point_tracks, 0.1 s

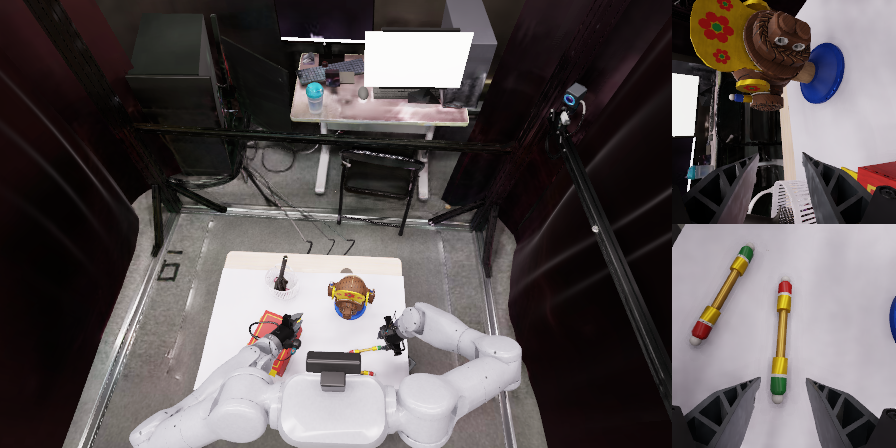R 167 450 1412, -44 54 72, -21 -84 50, 33. L -130 336 1343, 50 -37 78, -9 88 47, 32. Camera 1518, -1 -54 -84
0: (398.1, 332.5, 1.326)
1: (382.1, 350.1, 1.398)
2: (378.4, 336.0, 1.425)
10: (279.1, 337.4, 1.249)
11: (299.5, 322.7, 1.355)
12: (300.1, 311.7, 1.330)

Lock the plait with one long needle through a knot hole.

0: (398.7, 333.2, 1.330)
1: (382.1, 350.7, 1.401)
2: (378.7, 337.1, 1.428)
10: (279.2, 337.4, 1.248)
11: (299.5, 322.8, 1.355)
12: (300.2, 311.7, 1.330)
